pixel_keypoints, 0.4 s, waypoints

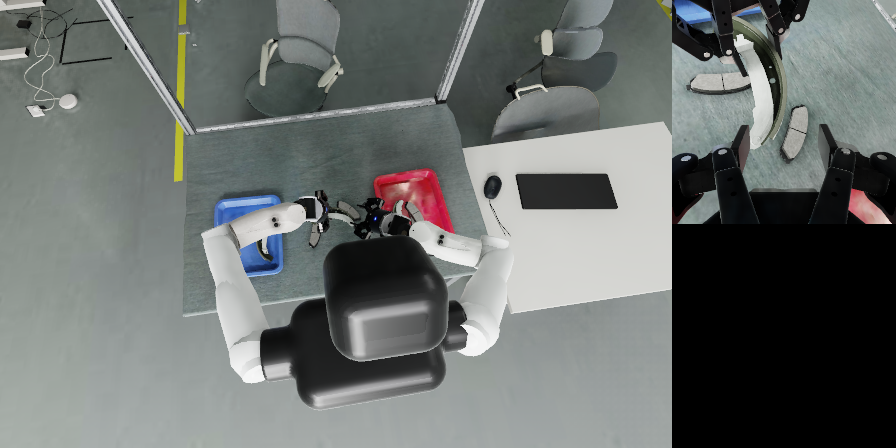R 70 -29 1164, -52 -18 84, 38 -92 4, 59. L -28 -37 1205, 25 4 97, -6 -100 5, 39. Camera 1260, -2 -36 -93

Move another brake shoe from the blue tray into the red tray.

R543496500515505500526469500 L485476498496477497496486498
